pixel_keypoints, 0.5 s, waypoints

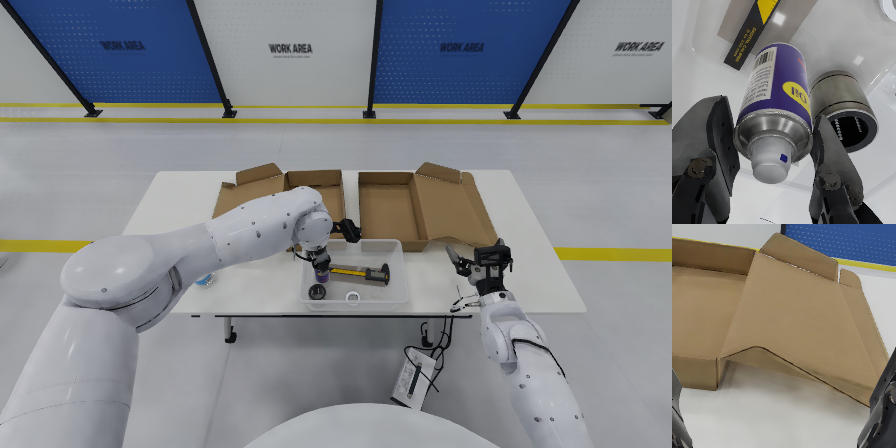R 356 48 698, -6 -80 59, 99 -14 -8, 120. L -42 117 750, 8 56 82, 41 73 -54, 47. Camera 772, -1 -59 -81

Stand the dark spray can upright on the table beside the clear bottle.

L477494373486538408483529376
